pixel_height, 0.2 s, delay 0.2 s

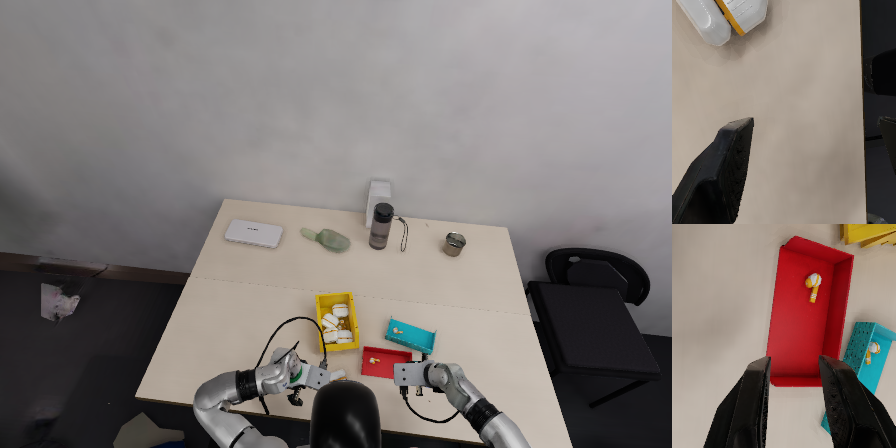R 214 956 325, -41 85 32, -2 -36 93, 27. L -51 996 291, 26 96 -9, -26 -2 -97, 69. Camera 1073, 2 75 66, 100 -3 0

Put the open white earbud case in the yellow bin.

R404373116500500500499 L312387075501480490499
